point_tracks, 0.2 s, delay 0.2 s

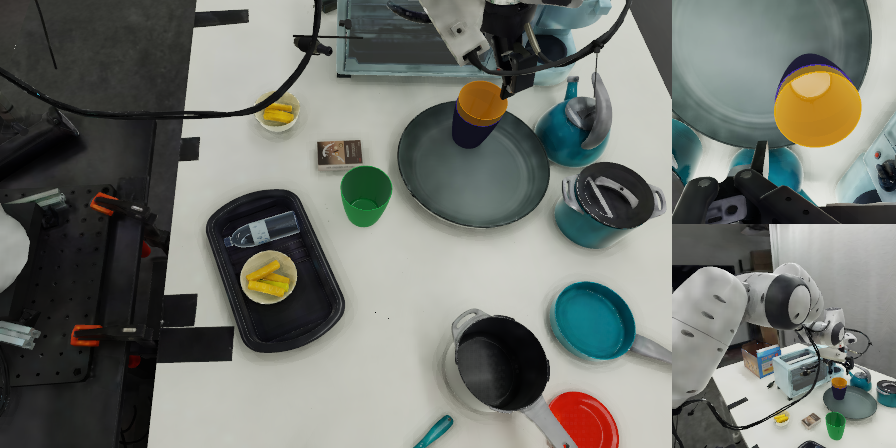R 232 -222 705, 18 38 91, -33 -85 41, 88. Camera 692, 1 -44 -90
0: (503.4, 10.9, 0.596)
1: (509.7, 101.1, 0.683)
2: (475.4, 48.9, 0.728)

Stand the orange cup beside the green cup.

0: (496.7, 31.2, 0.623)
1: (503.5, 115.4, 0.710)
2: (470.8, 64.1, 0.754)
